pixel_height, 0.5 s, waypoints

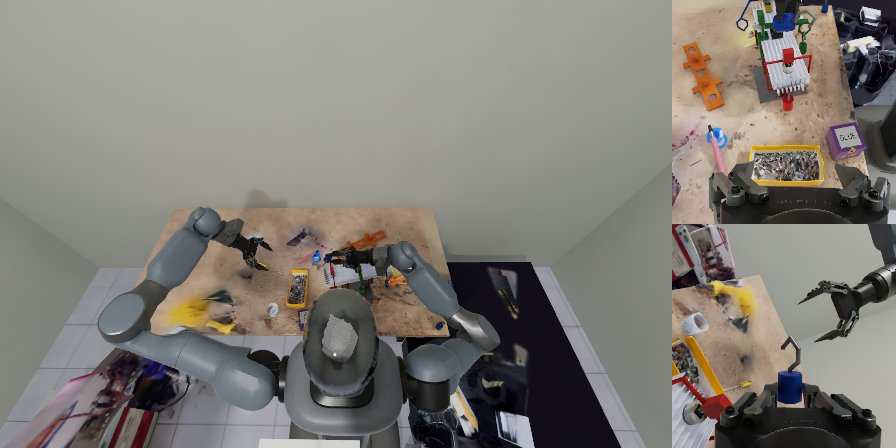R -56 942 575, -93 32 18, -21 -88 43, 26. L -293 945 570, 54 84 -1, -5 2 -100, 88. Camera 1254, -2 78 62, 100 3 0

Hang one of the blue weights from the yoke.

R353245324481507529474 L254257295500482500501
